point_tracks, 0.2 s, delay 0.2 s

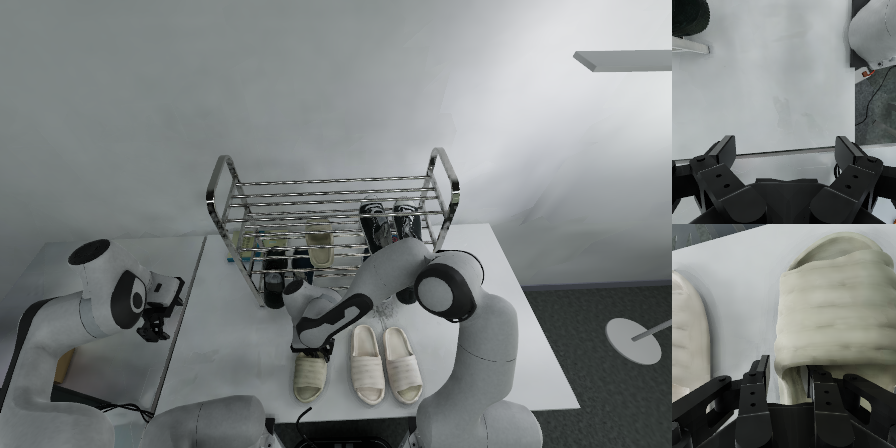R -50 470 1032, 24 86 45, -96 15 23, 28. L -444 261 798, 5 64 77, -5 77 -64, 85. Camera 1135, -2 -65 -76
0: (312.2, 334.1, 0.978)
1: (328.2, 357.3, 1.027)
2: (315.3, 357.9, 1.038)
10: (148.9, 300.3, 0.706)
11: (164.3, 339.5, 0.765)
12: (180.1, 301.8, 0.832)

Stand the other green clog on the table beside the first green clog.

0: (310.8, 326.0, 0.955)
1: (331.9, 346.4, 1.014)
2: (308.6, 343.5, 1.042)
10: (149.0, 300.2, 0.706)
11: (164.3, 339.5, 0.765)
12: (180.1, 301.8, 0.832)
